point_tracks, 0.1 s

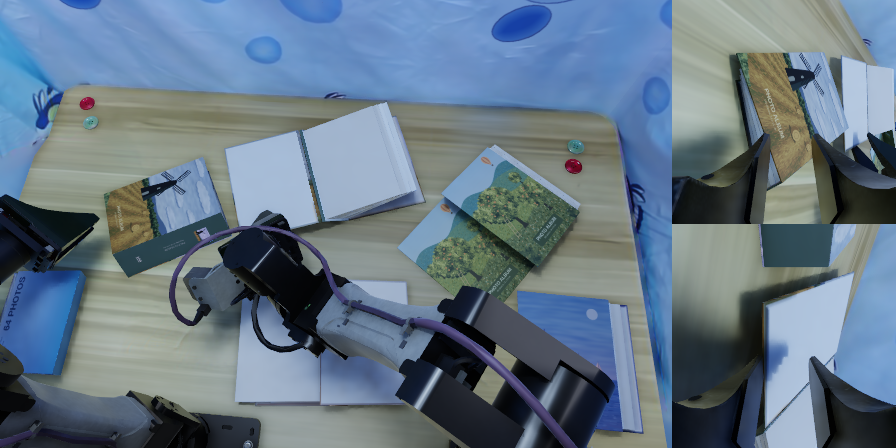R -106 7 730, -49 -37 79, -24 -81 -53, 36. L -378 -1 709, 39 -62 68, 60 -39 -69, 33. Camera 719, -4 -37 -93
0: (300.8, 262.2, 0.635)
1: (273.1, 242.8, 0.745)
2: (261.5, 213.3, 0.715)
10: (15.5, 279.2, 0.627)
11: (88.0, 216.3, 0.691)
12: (79.7, 230.3, 0.728)

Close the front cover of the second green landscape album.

0: (300.5, 261.9, 0.633)
1: (272.1, 242.5, 0.742)
2: (260.6, 212.8, 0.712)
10: (0.3, 277.5, 0.605)
11: (73.5, 208.6, 0.661)
12: (68.1, 222.8, 0.701)
